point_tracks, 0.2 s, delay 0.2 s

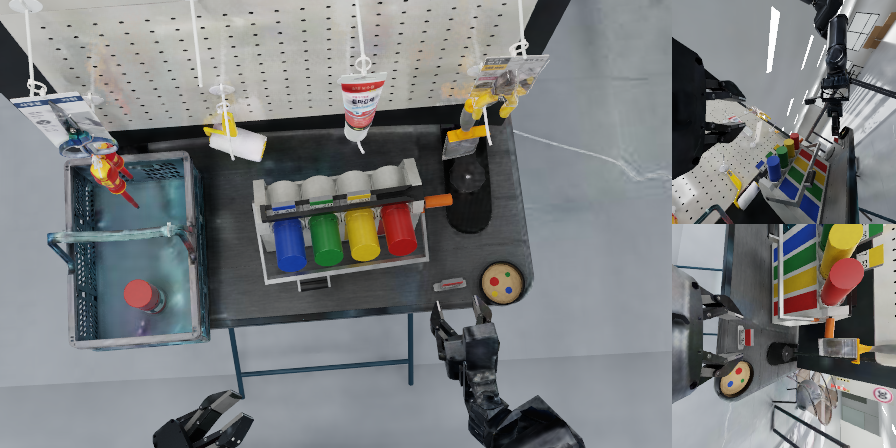R 199 137 1551, -12 -72 69, 99 -14 3, 55. L -140 259 1317, 76 -64 -12, -44 -64 63, 35. Camera 1603, 0 -22 -97
0: (473.6, 367.9, 1.469)
1: (434.7, 311.1, 1.550)
2: (479.7, 304.6, 1.552)
10: (171.3, 462.7, 1.331)
11: (227.9, 395.3, 1.334)
12: (242.7, 425.7, 1.300)

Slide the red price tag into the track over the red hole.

0: (473.3, 366.5, 1.472)
1: (434.1, 309.9, 1.553)
2: (479.9, 303.3, 1.555)
10: (171.5, 462.7, 1.331)
11: (228.0, 395.1, 1.335)
12: (243.0, 425.8, 1.300)
